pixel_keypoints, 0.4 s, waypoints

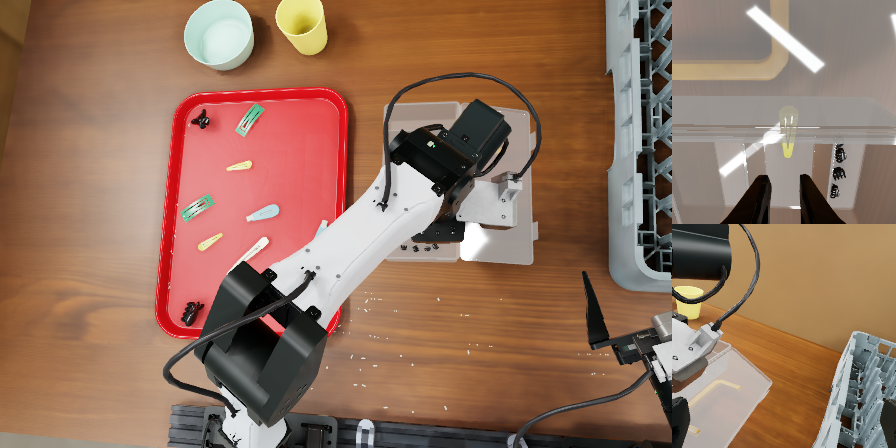R 320 47 617, -28 -92 26, 88 -36 -32, 94. L 145 -14 805, 20 17 96, -3 99 -16, 17. Camera 869, -18 -19 -96

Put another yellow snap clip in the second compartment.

R843729500742590500849538500 L564441454575483461575449459
